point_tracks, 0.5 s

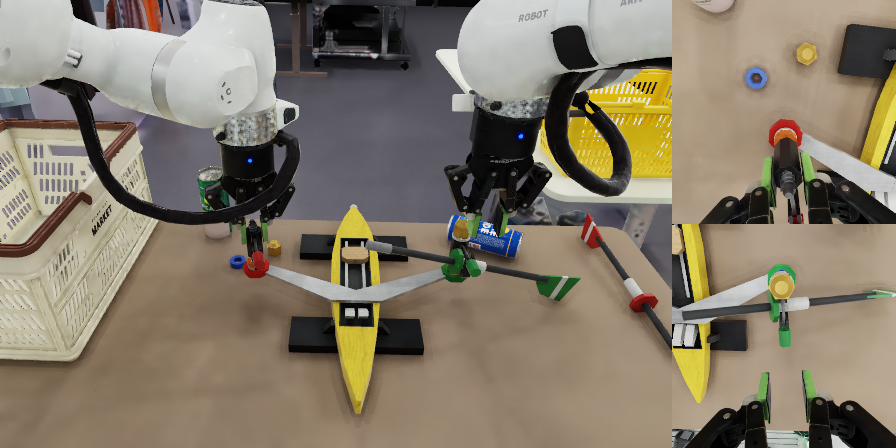R 205 2 700, -2 83 56, 100 -3 7, 33. L -132 14 813, -3 82 57, 97 -10 20, 26. Camera 585, 2 -83 -56
0: (503.3, 145.0, 0.633)
1: (467.2, 226.0, 0.698)
2: (504.7, 224.8, 0.702)
10: (248.1, 165.6, 0.745)
11: (267.6, 231.1, 0.817)
12: (238.7, 234.1, 0.808)

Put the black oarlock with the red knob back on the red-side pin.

0: (503.1, 145.1, 0.633)
1: (467.3, 226.0, 0.698)
2: (504.5, 224.8, 0.702)
10: (248.3, 172.6, 0.750)
11: (259.9, 238.1, 0.819)
12: (247.3, 239.5, 0.815)
